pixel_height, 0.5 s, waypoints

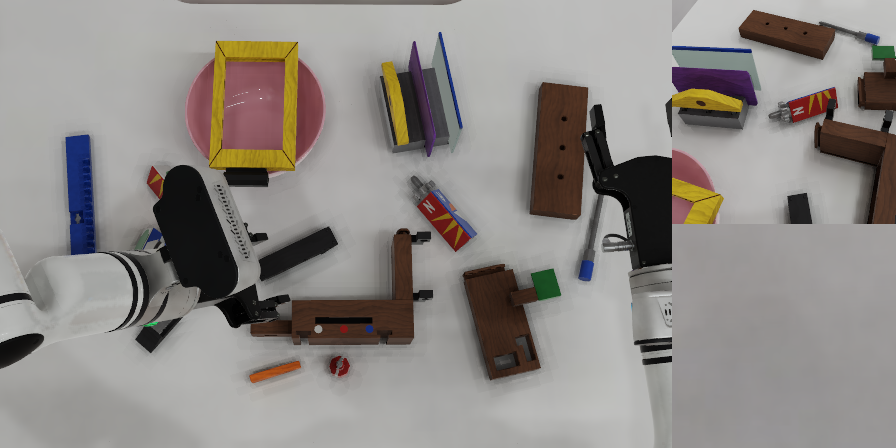R 273 755 309, -9 -6 99, 100 -5 8, 62. L -69 819 181, 45 85 27, 35 11 -93, 55. Camera 950, 0 96 27, 100 0 0

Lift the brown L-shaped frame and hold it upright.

L306314083482537528499
